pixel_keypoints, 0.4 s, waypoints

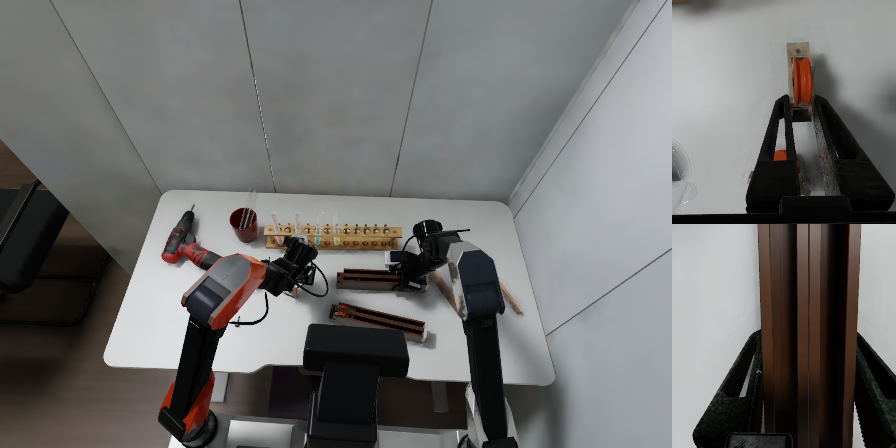R 170 164 1114, -52 46 72, 4 -83 56, 42. L -103 133 1106, 9 0 100, 98 17 -9, 13. Camera 1042, 1 -56 -83

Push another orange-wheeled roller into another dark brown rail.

R587565494559594505559585484 L451575493470571490464567491
